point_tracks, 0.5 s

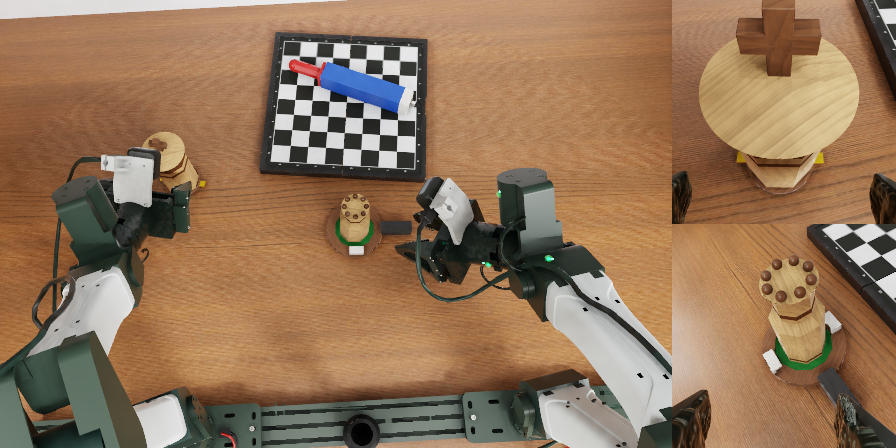R 110 15 805, -75 -10 65, 50 -74 46, 59. L -272 -61 870, 13 -57 81, 99 14 -7, 85. Camera 895, -1 -33 -94
0: (490.5, 245.2, 0.728)
1: (400.3, 255.3, 0.787)
2: (424.1, 214.4, 0.823)
10: (126.7, 229.9, 0.773)
11: (193.5, 189.4, 0.866)
12: (127.6, 180.3, 0.873)

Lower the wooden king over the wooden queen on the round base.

0: (490.4, 245.2, 0.728)
1: (400.3, 255.4, 0.788)
2: (424.1, 214.4, 0.824)
10: (140.4, 208.1, 0.810)
11: (202.8, 170.7, 0.903)
12: (139.6, 162.1, 0.909)
